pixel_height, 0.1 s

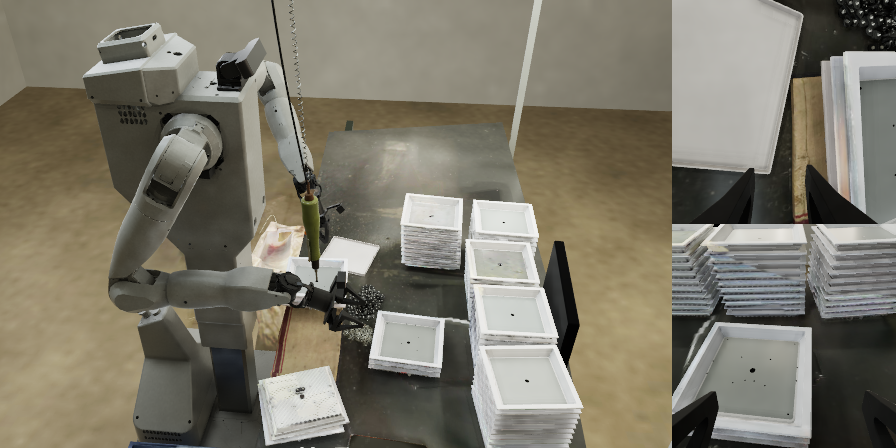R 65 1140 1238, 94 34 -8, -9 1 -100, 89. L -37 1246 1730, 32 87 -37, -15 -33 -93, 31. Camera 1349, 0 56 83, 100 0 0

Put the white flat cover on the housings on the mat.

R361313211 L331234101509505495496
